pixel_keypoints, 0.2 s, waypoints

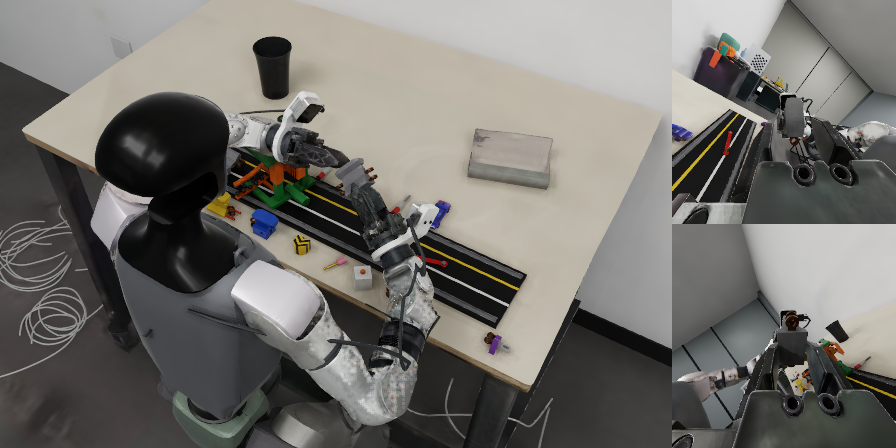R 37 -51 1050, -43 -88 22, 52 -4 86, 28. L 5 -98 1069, 81 35 -48, -53 5 -85, 37. Camera 923, 0 -68 -73

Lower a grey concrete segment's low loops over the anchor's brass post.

R558553500521450512527451489 L449377496498409493517412497
